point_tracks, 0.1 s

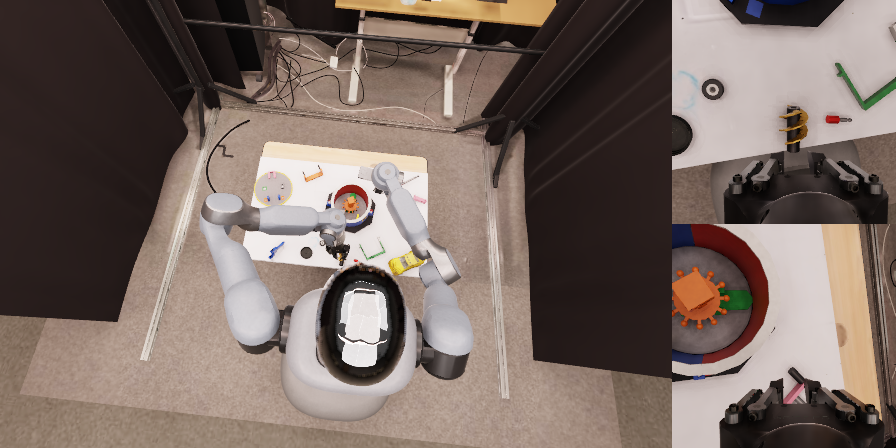R 184 -166 1407, 7 -2 100, 28 -96 -4, 22. L 18 143 1356, 11 51 86, 97 14 -21, 26. Camera 1400, 1 -31 -95
0: (381.4, 181.7, 1.288)
1: (378.1, 189.6, 1.408)
2: (380.9, 180.0, 1.407)
10: (337.4, 245.8, 1.253)
11: (346.0, 259.9, 1.351)
12: (335.0, 258.1, 1.361)

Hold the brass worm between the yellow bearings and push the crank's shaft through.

0: (381.8, 181.5, 1.288)
1: (378.5, 189.0, 1.408)
2: (381.9, 179.7, 1.406)
10: (337.3, 245.7, 1.253)
11: (346.1, 259.9, 1.351)
12: (334.8, 258.0, 1.361)
